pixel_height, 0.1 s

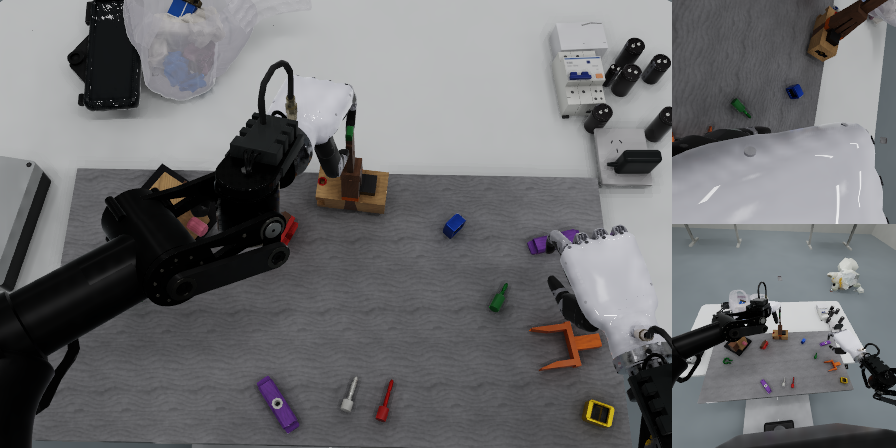R 258 781 248, -49 77 41, -16 -54 83, 28, tips -56 113 185, -63 166 204, -63 120 151, -83 124 141, -103 129 132. L 15 734 392, 50 87 0, 19 -11 98, 18, tips 36 116 187, 39 173 198, 43 127 147, 64 131 139, 85 135 132. Camera 977, 0 93 36, 100 0 0

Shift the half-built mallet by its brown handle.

R550266196500500500504t500501500i500499500m500500500 L328128249510498497482i500500500m500500500
